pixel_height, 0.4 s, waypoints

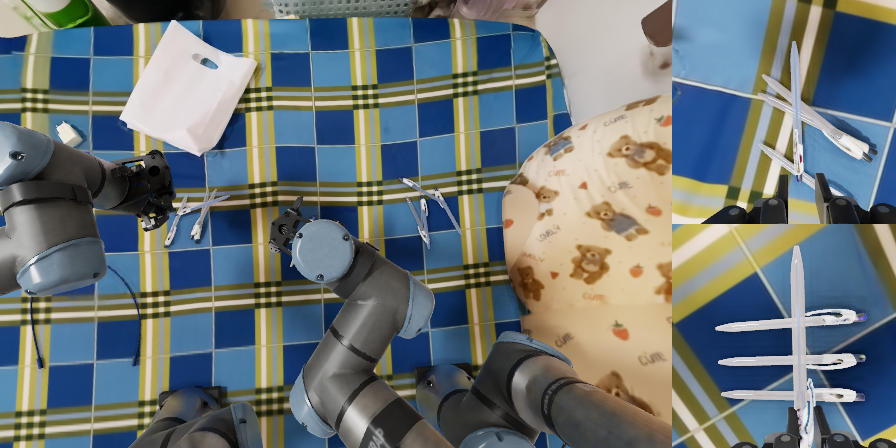R -7 636 3, 0 100 0, 46 0 89, 14. L -355 610 103, 0 100 -1, 32 -1 -95, 22. Camera 718, 3 99 10, 100 -3 0

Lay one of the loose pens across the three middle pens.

R332252044500500500486 L195200081500499501501
